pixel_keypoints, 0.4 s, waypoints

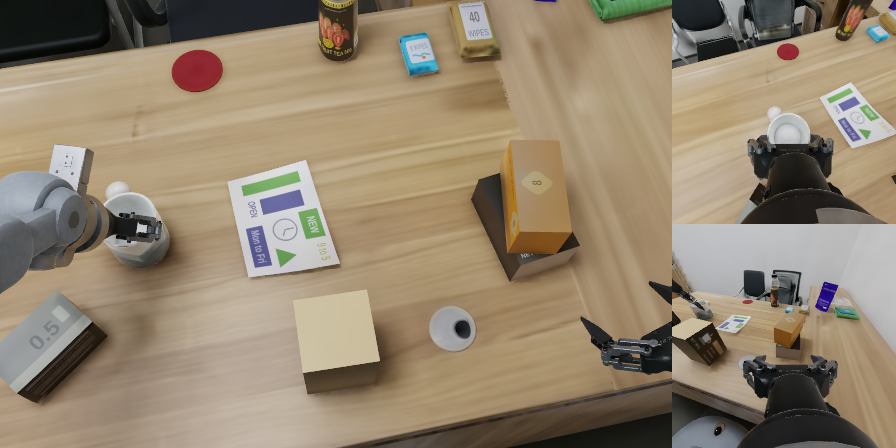R 358 97 876, -34 -43 84, 90 -42 15, 102. L -311 3 1033, 6 3 100, 99 13 -6, 90. Camera 1013, 0 -41 -91

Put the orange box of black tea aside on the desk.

R777503513682484528767461528 L246492421325502430241486431
